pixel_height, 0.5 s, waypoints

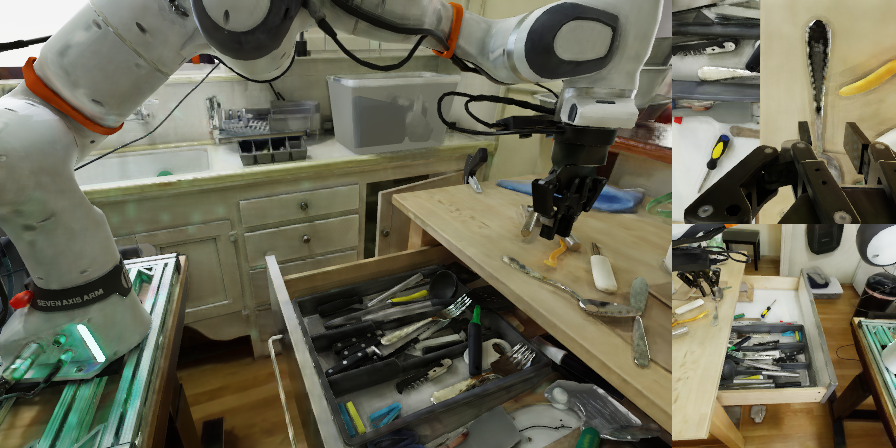R 361 275 502, -5 99 -10, 93 8 36, 32. Camera 371, 0 46 89, 100 1 0

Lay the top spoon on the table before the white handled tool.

R546220118498500502556
